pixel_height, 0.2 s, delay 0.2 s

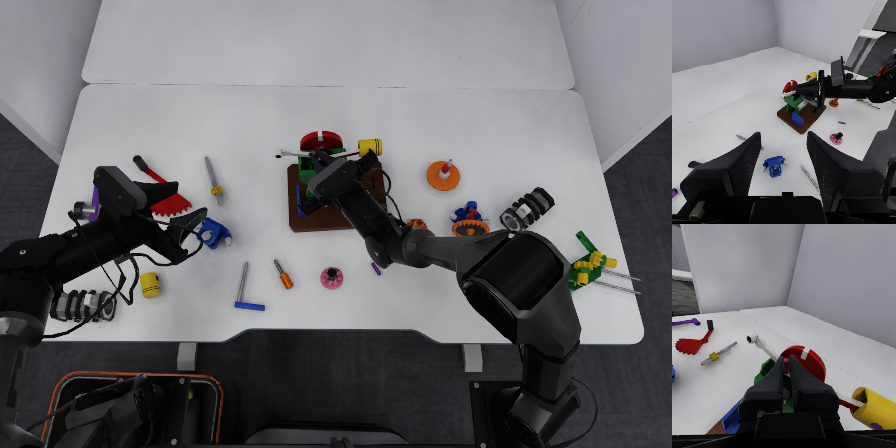R -24 701 427, -55 17 82, 78 -25 57, 7. L -222 611 291, 58 48 65, 74 1 -67, 59. Camera 849, 1 92 39, 100 -2 0

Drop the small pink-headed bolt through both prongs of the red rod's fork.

R318159143499501500493 L185202238500500500501
